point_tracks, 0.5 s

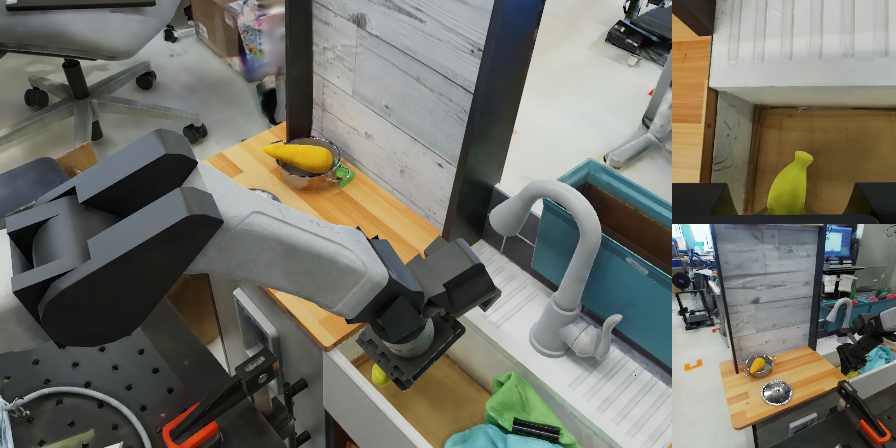R 66 177 766, 20 32 93, 67 65 -37, 28. Camera 626, 0 -71 -71
0: (375.9, 356.0, 0.655)
1: (376.5, 353.5, 0.775)
2: (403.5, 382.0, 0.757)

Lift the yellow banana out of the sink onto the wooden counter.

0: (385.5, 329.5, 0.627)
1: (392.8, 329.7, 0.746)
2: (418.6, 354.9, 0.729)
